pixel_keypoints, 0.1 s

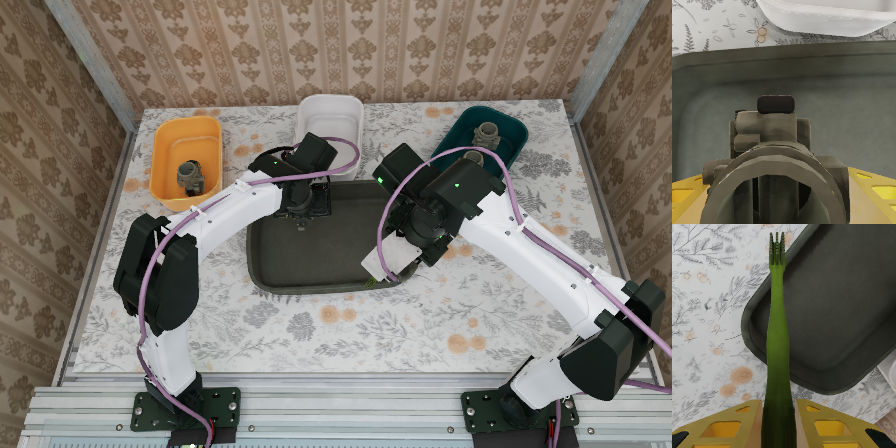R 119 35 822, -11 30 95, -71 -69 14, 16. L -66 -40 1003, 3 8 100, 100 -6 -3, 59. Camera 956, -5 -50 -86

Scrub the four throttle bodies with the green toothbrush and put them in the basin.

R588497501572533503563521500 L459454491474461494456463492
